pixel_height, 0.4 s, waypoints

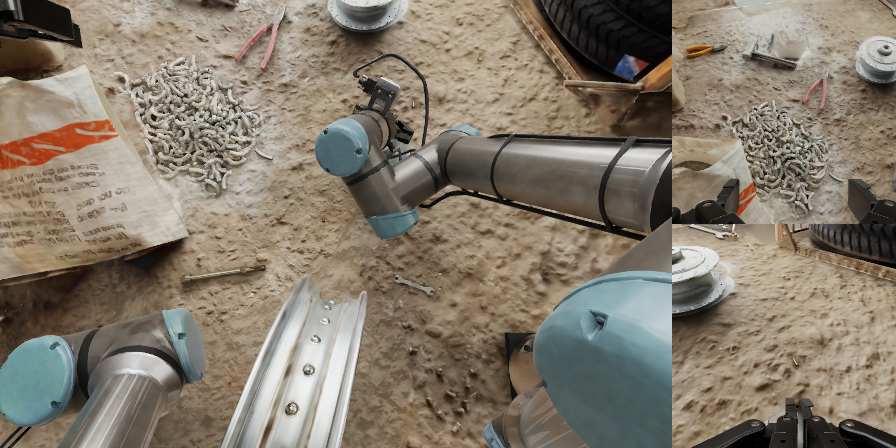R 119 658 435, 37 69 62, 86 0 -51, 6. L -335 320 315, 1 86 51, 100 -1 -1, 88. Camera 770, 0 96 29, 100 0 0

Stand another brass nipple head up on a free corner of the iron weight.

R390123098500500500494 L038038450500500500501
